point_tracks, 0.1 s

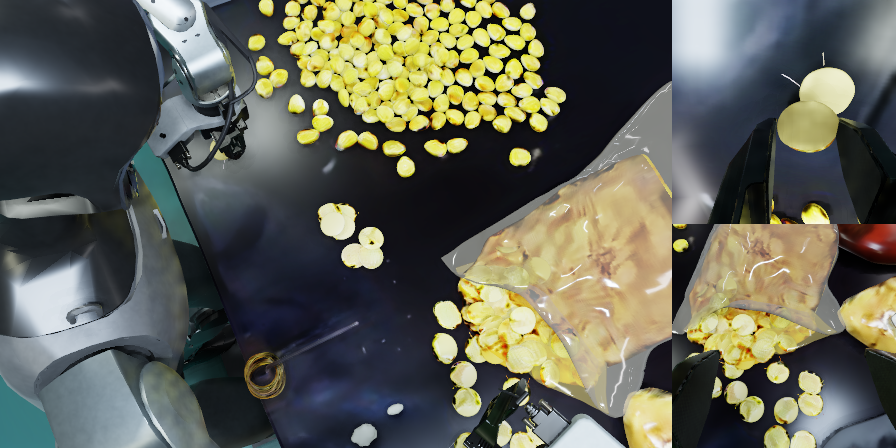R 195 176 491, 56 -36 75, 72 66 -22, 82. L -142 -108 746, -2 34 94, -52 -81 28, 32. Camera 704, 0 -32 -95
0: (515.6, 530.5, 0.401)
1: (513.5, 383.4, 0.502)
2: (607.3, 469.4, 0.480)
10: (212.4, 91.9, 0.633)
11: (220.2, 127.8, 0.753)
12: (238.3, 157.8, 0.739)

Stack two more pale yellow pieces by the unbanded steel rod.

0: (515.6, 530.5, 0.401)
1: (513.5, 383.4, 0.502)
2: (607.4, 469.4, 0.480)
10: (196.2, 95.7, 0.644)
11: (209.8, 130.5, 0.764)
12: (224.5, 157.0, 0.751)
